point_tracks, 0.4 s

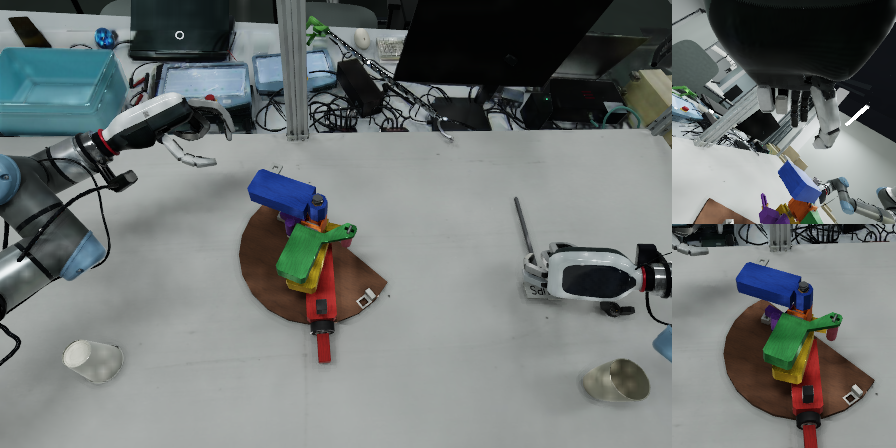R 503 107 908, -5 17 99, -100 -4 -4, 43, tips -29 107 193, -30 164 194, -52 159 185, -19 106 114, -62 116 85. L -227 -154 711, 86 42 -29, -47 87 -14, 58, tips -66 -93 182, -64 -170 185, -84 -159 173, -37 -102 119, -79 -117 77. Camera 844, 5 -50 -86
0: (575.3, 264.8, 0.789)
1: (554.5, 268.1, 0.909)
2: (529.2, 267.2, 0.906)
3: (-0.029, 0.107, 0.193)
4: (-0.030, 0.164, 0.194)
5: (-0.052, 0.159, 0.185)
6: (-0.019, 0.106, 0.114)
7: (-0.062, 0.116, 0.085)
10: (171.5, 121.7, 0.746)
11: (206.6, 160.6, 0.706)
12: (227.8, 126.2, 0.717)
13: (-0.066, -0.093, 0.182)
14: (-0.064, -0.170, 0.185)
15: (-0.084, -0.159, 0.173)
16: (-0.037, -0.102, 0.119)
17: (-0.079, -0.117, 0.077)

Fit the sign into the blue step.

0: (573.2, 265.3, 0.795)
1: (552.1, 268.5, 0.914)
2: (528.2, 267.7, 0.912)
6: (-0.018, 0.106, 0.114)
10: (171.5, 121.6, 0.746)
11: (206.4, 161.0, 0.706)
12: (228.1, 125.7, 0.716)
13: (-0.066, -0.094, 0.181)
